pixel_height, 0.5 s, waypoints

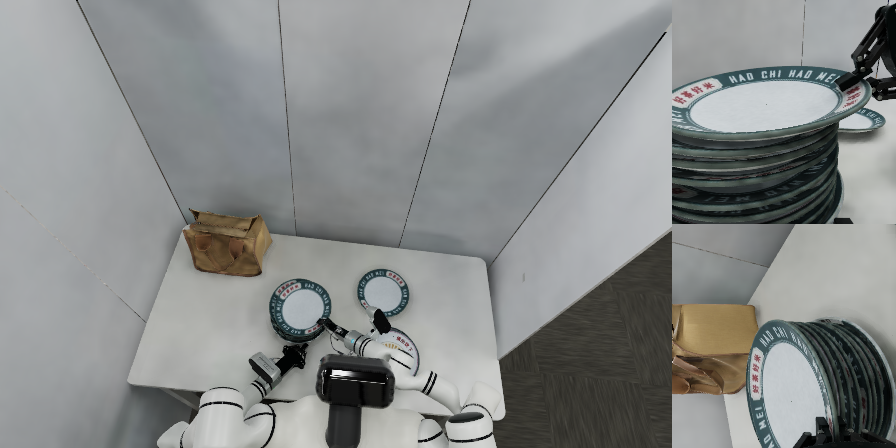R -26 1248 437, -63 56 54, 47 83 -32, 8. L -80 1352 394, 61 35 71, 76 0 -65, 0. Camera 1387, 1 84 54, 100 -2 0

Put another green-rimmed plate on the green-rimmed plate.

R321322156500500500492 L305347035500500500500
